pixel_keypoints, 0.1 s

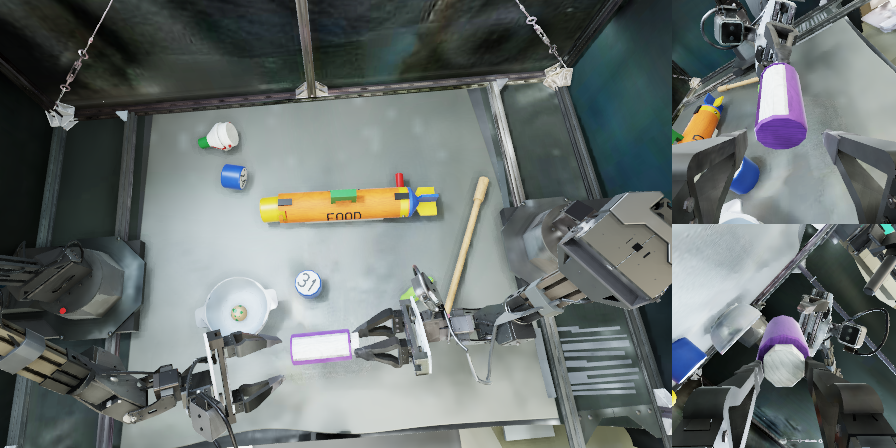R 40 206 700, -99 12 2, 3 45 -89, 36. L -100 228 682, 93 -14 34, 7 98 20, 61. Camera 835, -1 -32 -95

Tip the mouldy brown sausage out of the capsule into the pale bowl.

R592667498522667487524691509 L367723496442736495438662516
